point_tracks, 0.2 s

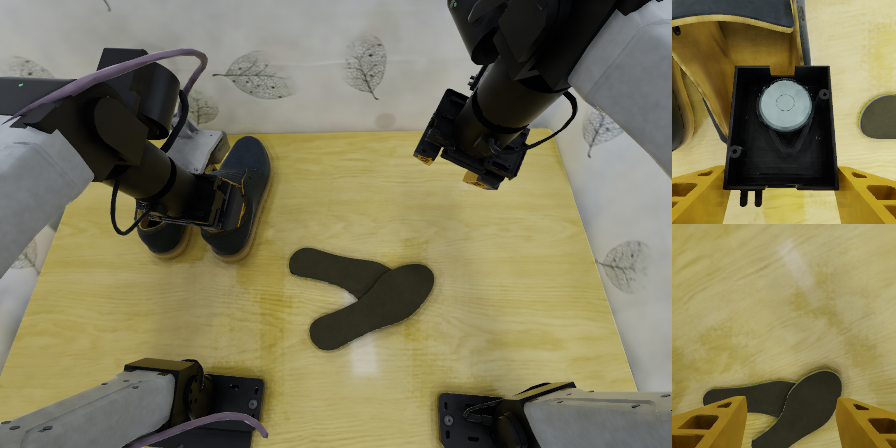R 149 -76 426, -2 23 97, 89 45 -9, 46. L -182 -16 476, 11 26 96, 98 13 -15, 52. Camera 562, -4 -41 -91
0: (496.4, 113.2, 0.309)
1: (427.7, 154.3, 0.429)
2: (474.2, 176.2, 0.423)
10: (158.6, 181.3, 0.361)
11: (233.8, 215.9, 0.471)
12: (188.1, 209.9, 0.482)

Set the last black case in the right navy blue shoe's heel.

0: (496.4, 113.2, 0.309)
1: (427.9, 154.3, 0.429)
2: (474.3, 176.1, 0.423)
10: (149.9, 177.0, 0.362)
11: (220.6, 212.1, 0.475)
12: (177.8, 208.4, 0.480)
